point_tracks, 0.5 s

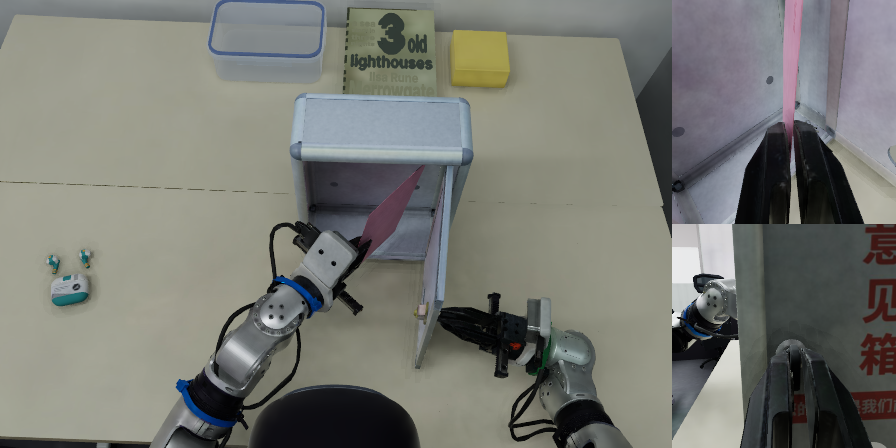R 137 116 762, -94 -30 -18, 18 -85 49, 5. L 37 27 820, 65 -52 56, 72 66 -22, 1. Camera 870, 0 -48 -88
0: (531.3, 343.7, 0.783)
1: (445.3, 327.1, 0.756)
2: (447.1, 308.7, 0.768)
10: (303.1, 296.7, 0.753)
11: (369.7, 249.2, 0.817)
12: (358.0, 238.6, 0.822)

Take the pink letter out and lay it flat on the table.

0: (531.1, 344.0, 0.783)
1: (445.3, 325.7, 0.757)
2: (446.8, 310.8, 0.767)
10: (270.2, 344.5, 0.733)
11: (341.8, 293.1, 0.797)
12: (332.4, 280.9, 0.797)
